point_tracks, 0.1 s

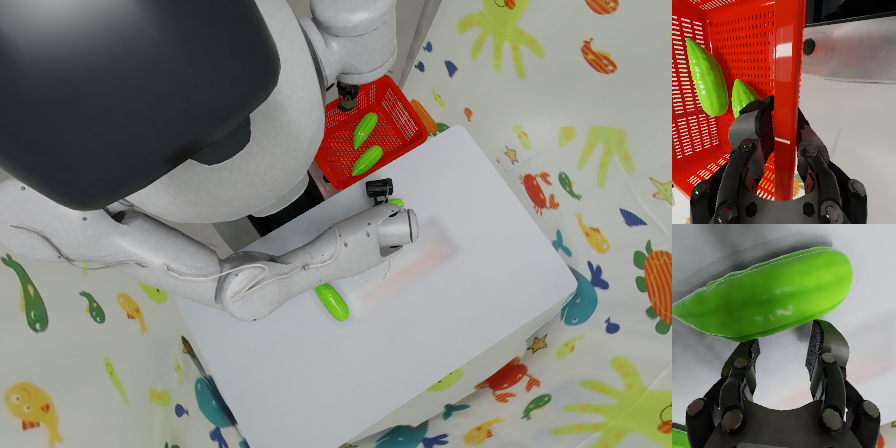R 151 2 948, 13 -3 99, 98 -14 -13, 49. L 25 -377 1078, -15 72 67, -50 -64 58, 12. Camera 958, 0 -16 -99
0: (390.6, 226.4, 0.829)
1: (377.0, 226.3, 0.953)
2: (401.5, 223.0, 0.944)
10: (350.5, 68.1, 0.997)
11: (341.2, 104.6, 1.087)
12: (346.4, 109.0, 1.068)

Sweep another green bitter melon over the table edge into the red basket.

0: (383.5, 215.4, 0.836)
1: (370.6, 212.8, 0.959)
2: (395.1, 213.0, 0.950)
10: (350.5, 68.1, 0.997)
11: (342.2, 105.4, 1.084)
12: (345.4, 108.1, 1.072)
